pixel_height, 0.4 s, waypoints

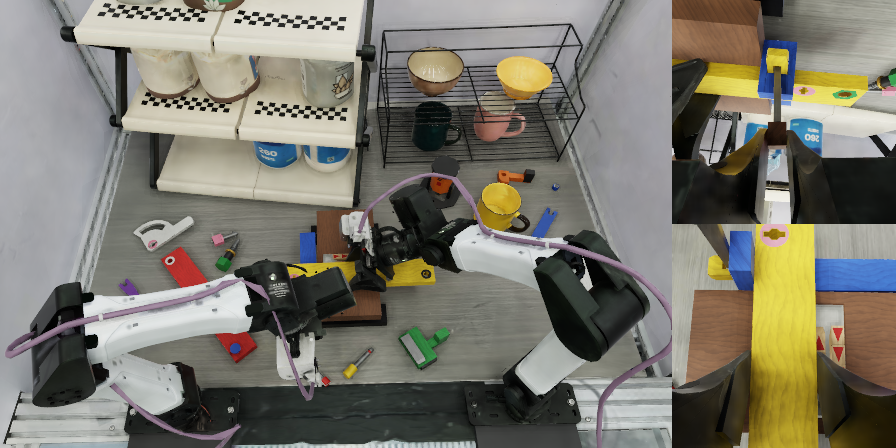R 17 862 428, -86 50 -3, -4 0 100, 50. L -68 804 367, 7 92 39, -99 10 -5, 14. Camera 953, -1 85 53, 100 1 0

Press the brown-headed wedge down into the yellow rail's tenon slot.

R353278079496501496459 L304290145500500501486
